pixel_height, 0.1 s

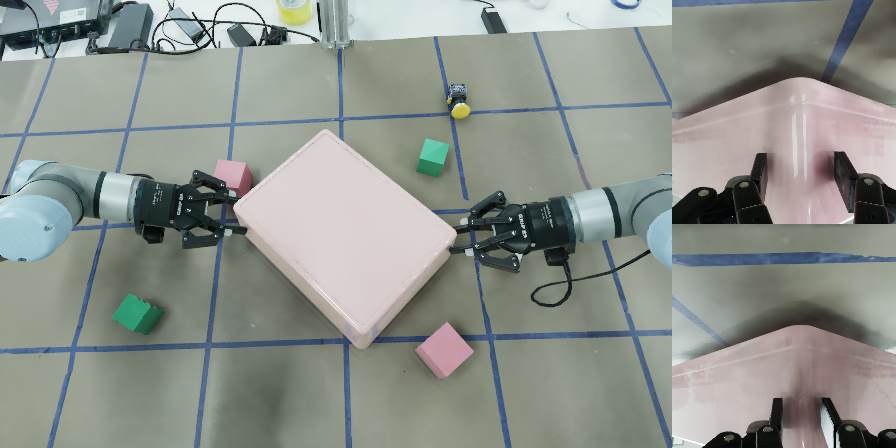R 170 609 240, -91 42 -1, 1 0 -100, 31. L -194 610 293, 90 43 1, -1 -1 100, 50. Camera 692, -4 91 41, 100 5 0

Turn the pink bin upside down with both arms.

R454242078500500500469 L245219074500500500463
